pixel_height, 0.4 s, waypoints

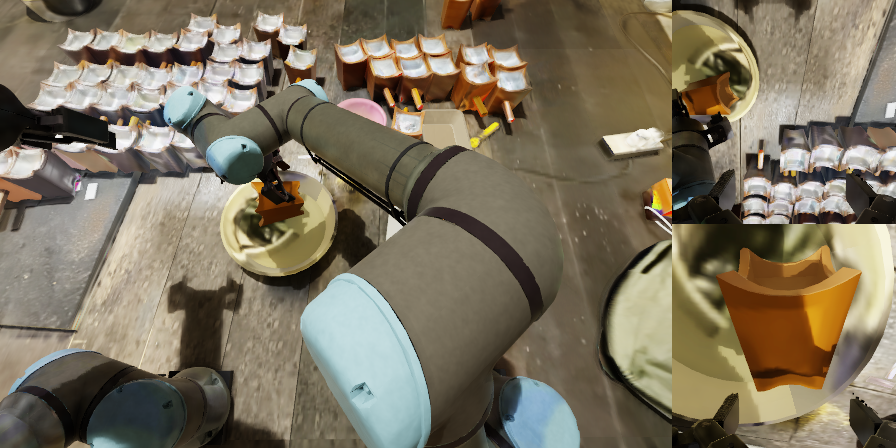R -116 650 415, 43 90 10, -19 -2 98, 88. L -366 347 292, 0 89 46, -100 1 -2, 88. Camera 770, 0 91 42, 100 0 0

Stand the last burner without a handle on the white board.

R290196065498495497500
